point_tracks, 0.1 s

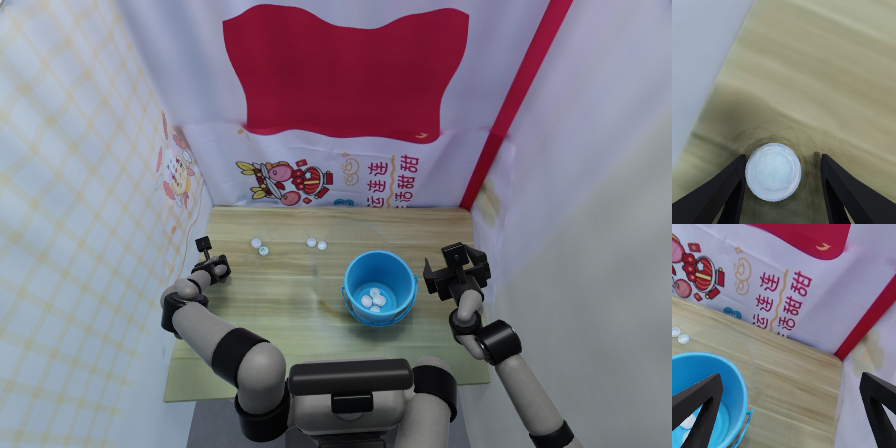R 253 73 846, -11 -59 80, 93 -34 -13, 89. L -419 148 1292, -21 1 98, 92 -33 20, 48. Camera 1179, -1 -54 -84
0: (467.6, 295.0, 0.749)
1: (424.0, 264.0, 0.853)
2: (470.4, 248.1, 0.839)
10: (211.8, 270.6, 1.175)
11: (225.4, 263.1, 1.299)
12: (206.1, 270.0, 1.285)

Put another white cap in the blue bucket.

10: (211.5, 271.7, 1.177)
11: (223.6, 264.7, 1.300)
12: (206.9, 270.6, 1.288)
